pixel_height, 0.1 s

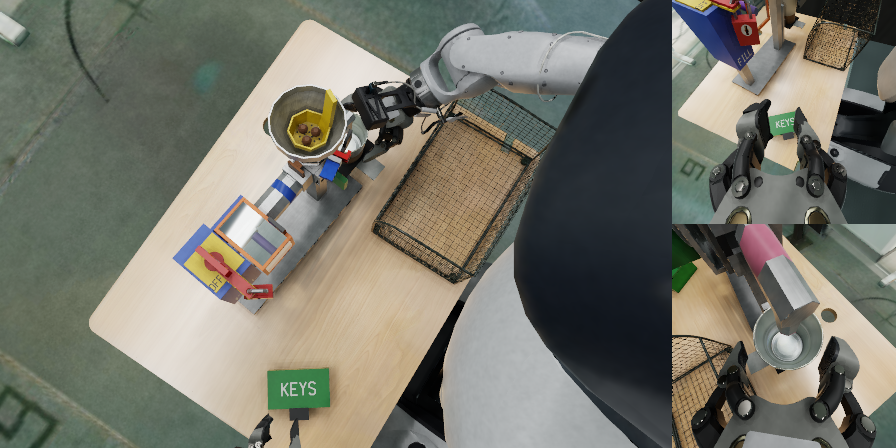R 30 959 363, -78 54 -32, -38 0 92, 102. L -81 867 -130, 14 47 87, 99 0 -16, 29. Camera 1107, 0 98 20, 100 0 0

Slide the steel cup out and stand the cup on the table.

R346139142500500500496 L282425241500500500501
